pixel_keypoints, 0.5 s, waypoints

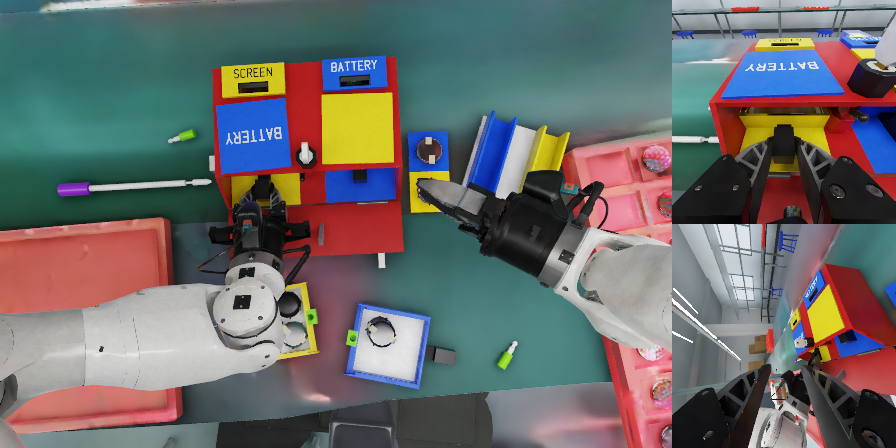R 108 -37 624, -82 -46 35, 28 22 94, 38. L -115 -50 827, -1 -73 69, 100 -5 -4, 22. Camera 868, -5 -9 -99

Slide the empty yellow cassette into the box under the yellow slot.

R682524500586443496591465503 L421521503436437502420438502
